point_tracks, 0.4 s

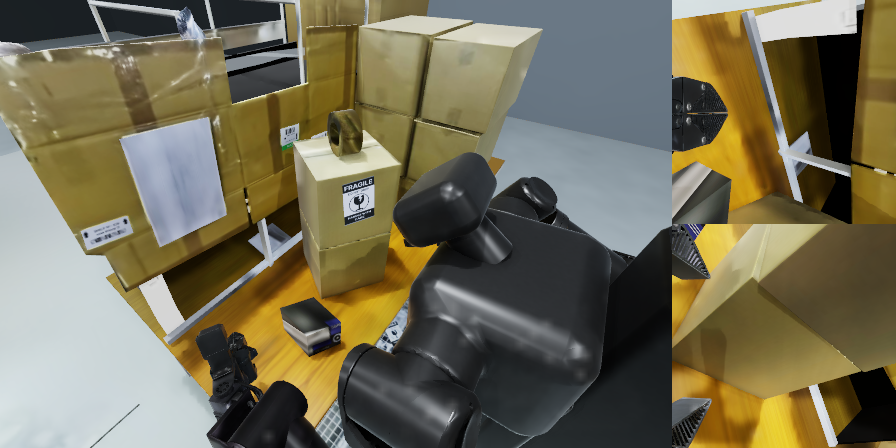R 247 55 1059, -79 15 60, 57 -19 80, 103. L -252 288 755, -30 -13 95, 91 -34 24, 0. Camera 941, 0 -76 -65
0: (440.3, 235.2, 0.987)
1: (399.3, 243.9, 1.009)
2: (412.8, 235.9, 1.108)
10: (234.5, 366.7, 0.641)
11: (239.4, 337.4, 0.757)
12: (231.5, 340.9, 0.752)

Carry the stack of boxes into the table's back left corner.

0: (440.4, 237.7, 1.007)
1: (399.3, 241.1, 1.032)
2: (414.2, 240.4, 1.129)
10: (242.0, 346.5, 0.688)
11: (249.7, 319.2, 0.804)
12: (242.3, 321.8, 0.801)
